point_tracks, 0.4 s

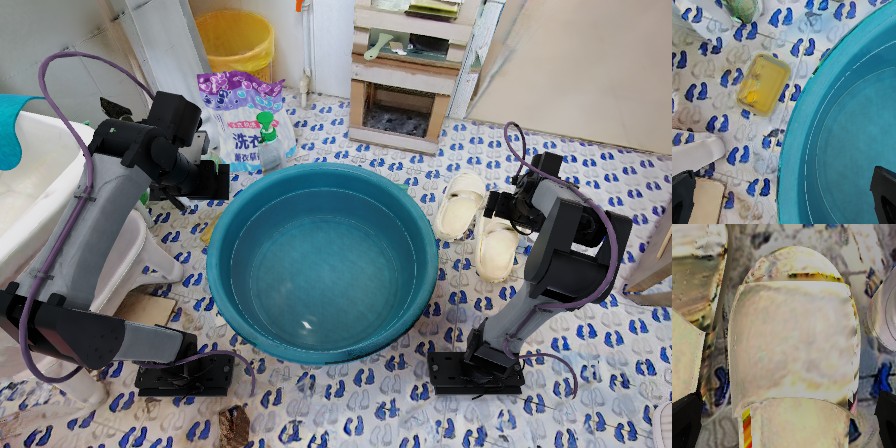R 445 -17 943, 13 19 97, 93 31 -18, 90. L -268 -67 723, -3 15 99, 100 -2 3, 90. Camera 855, 1 -57 -82
0: (525.5, 206.4, 0.826)
1: (486.7, 210.9, 0.953)
2: (530.0, 223.7, 0.933)
10: (176.8, 172.8, 0.604)
11: (228.9, 190.0, 0.724)
12: (172.9, 190.7, 0.721)

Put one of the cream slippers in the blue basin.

0: (524.3, 208.9, 0.844)
1: (486.4, 213.0, 0.971)
2: (528.9, 225.6, 0.950)
